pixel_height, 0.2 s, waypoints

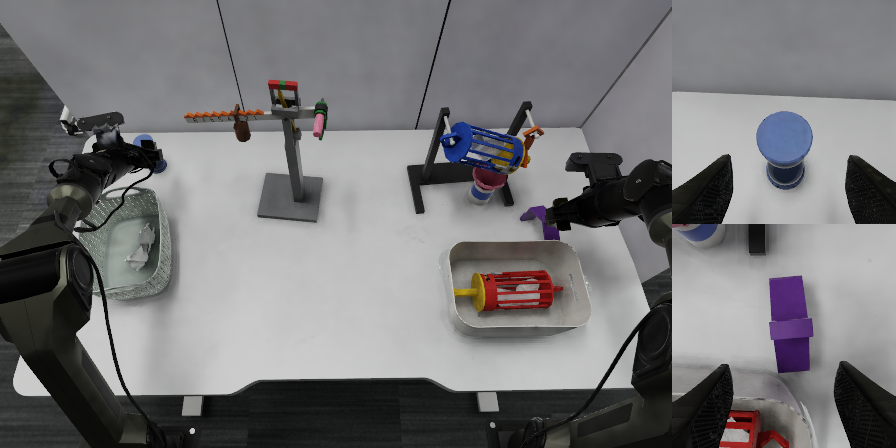R 417 713 383, -5 95 31, 99 1 10, 57. L -411 736 556, -5 65 76, 100 0 6, 63. Camera 857, 0 89 46, 100 0 0

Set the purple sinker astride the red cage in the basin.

R569211144503494499499 L136148121500500500501
